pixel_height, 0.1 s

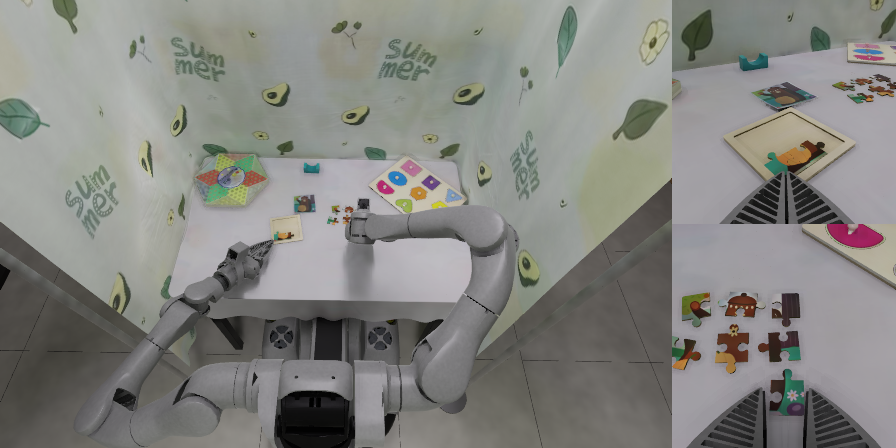R 76 1156 722, 4 87 50, 100 0 -9, 32. L -234 1158 677, 47 42 78, 85 0 -52, 0. Camera 1177, -1 84 55, 100 1 0

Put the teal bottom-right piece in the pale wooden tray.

R361232019500501500501 L271244019
